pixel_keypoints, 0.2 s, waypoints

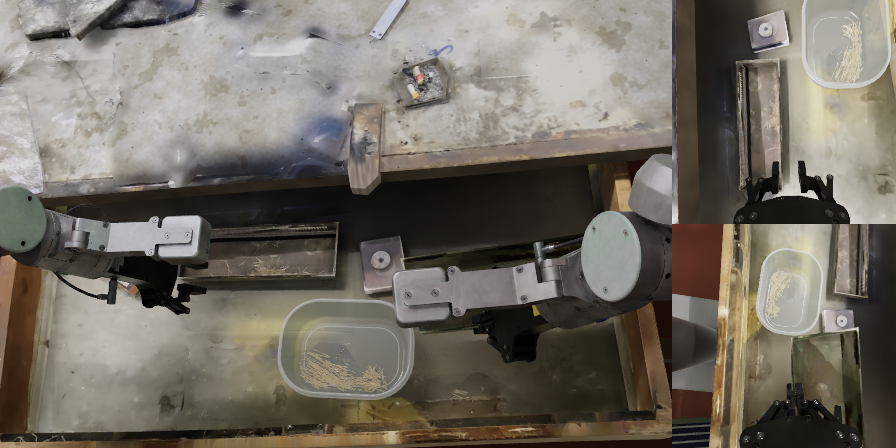R 148 99 714, -28 30 91, -8 -95 29, 2. L -169 62 854, 56 24 79, -2 96 -28, 23. Camera 845, -16 -38 -91

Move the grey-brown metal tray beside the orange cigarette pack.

R712608500648660501646633499 L277548500357608499360549501
